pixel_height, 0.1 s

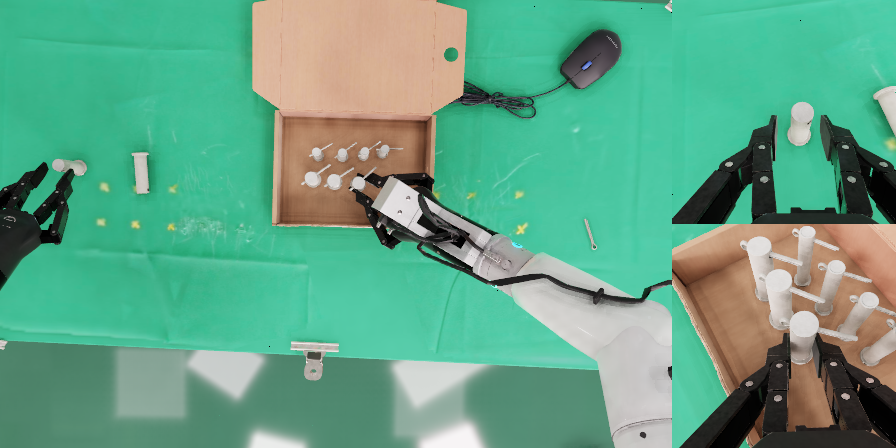R 25 842 27, -62 69 38, 52 0 86, 19. L -434 810 43, 17 67 72, 97 1 -23, 36. Camera 871, -1 100 -4, 100 1 0

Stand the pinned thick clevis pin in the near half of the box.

R358185029500500500481 L063168050501499499501
